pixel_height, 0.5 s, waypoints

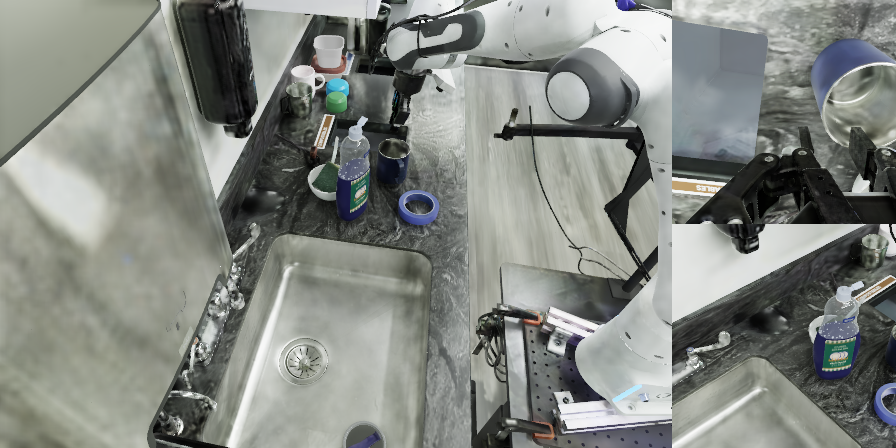R 158 702 991, -17 99 0, -3 0 -100, 34. Camera 992, 0 74 67, 100 0 0

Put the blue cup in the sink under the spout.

R396136256500500500501
